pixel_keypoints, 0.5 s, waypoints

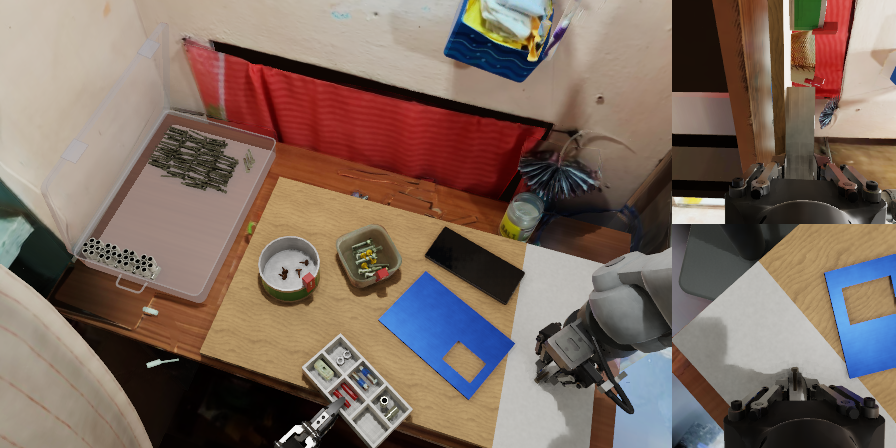R 320 231 852, 0 51 86, -54 -72 42, 17. L 4 270 825, 71 -61 36, 0 -51 -86, 30. Camera 896, 0 -51 -86

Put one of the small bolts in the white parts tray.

R734691502716743500697710503 L443858500503769516503773485
